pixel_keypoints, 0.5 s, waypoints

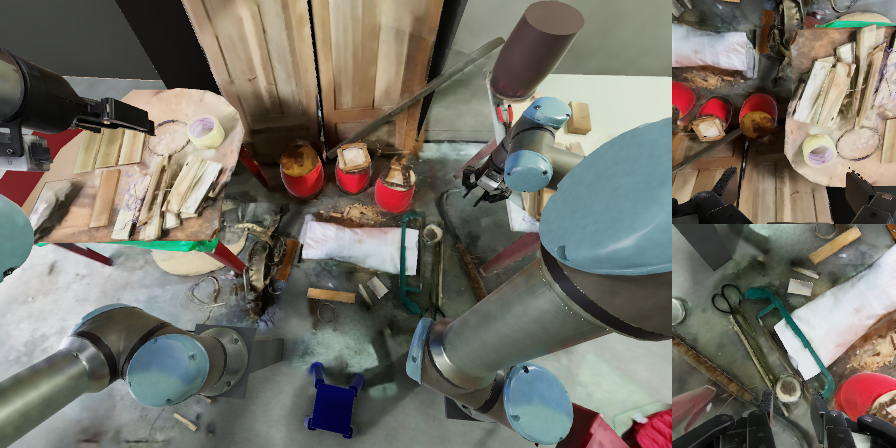R 412 -79 808, -5 46 88, -75 -60 27, 34. L -353 -162 449, 4 -9 100, -100 -4 3, 88. Camera 1292, -4 -39 -92

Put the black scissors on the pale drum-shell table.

R624518474612554474596538475 L213318500260356500324359500
